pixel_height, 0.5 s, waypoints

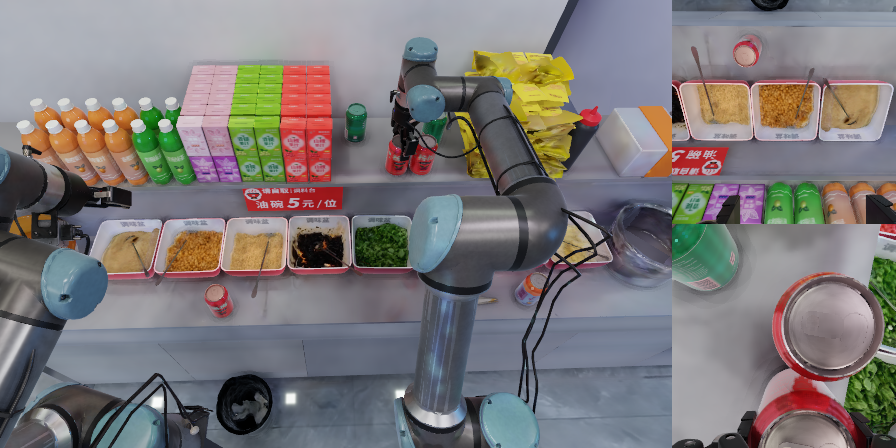R 196 826 835, -1 100 0, 22 0 -97, 66. L -434 624 476, -1 87 50, -100 1 -5, 88. Camera 1170, 1 82 57, 100 -2 0

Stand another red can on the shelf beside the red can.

R400148350501500499522
